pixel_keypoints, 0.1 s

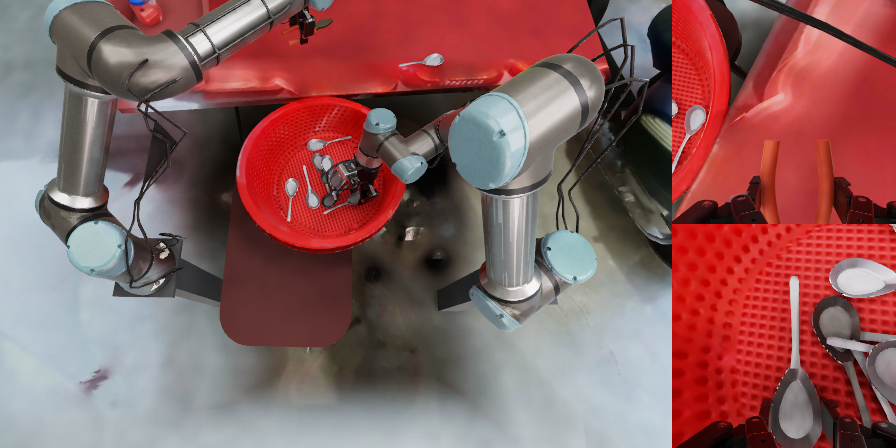R 69 -88 1160, -13 53 84, -46 -78 43, 44. L -107 -549 1063, -9 36 93, -49 -83 27, 60. Camera 977, -1 -30 -95

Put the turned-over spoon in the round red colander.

R529422502528473499516445504 L463158500460209495467223505
